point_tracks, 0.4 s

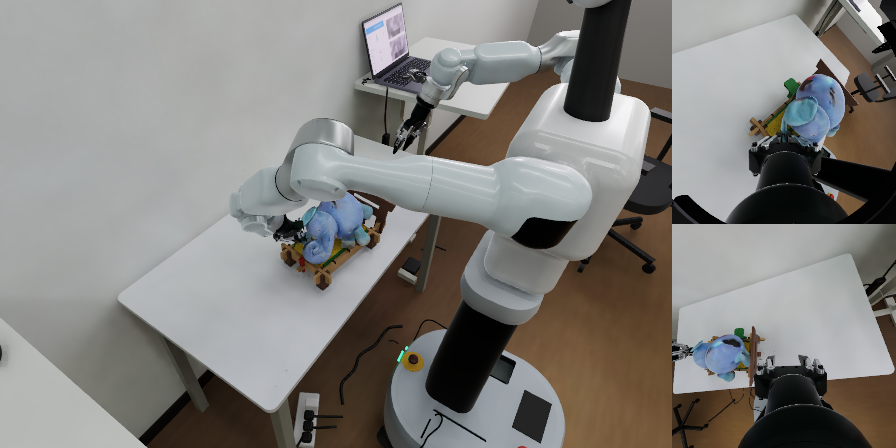R 209 -244 1345, -35 69 63, 65 -30 69, 59. L -94 49 1207, 36 32 88, 91 -32 -25, 4. Camera 962, 0 -74 -67
0: (417.3, 118.3, 1.270)
1: (393.2, 151.9, 1.318)
2: (406.4, 147.6, 1.373)
10: (285.2, 227.9, 1.101)
11: (307.8, 239.4, 1.204)
12: (300.5, 241.9, 1.210)

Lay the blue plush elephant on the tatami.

0: (417.3, 118.4, 1.270)
1: (393.2, 151.9, 1.318)
2: (406.5, 147.7, 1.373)
10: (285.2, 228.2, 1.101)
11: (310.9, 238.7, 1.201)
12: (297.4, 243.3, 1.212)
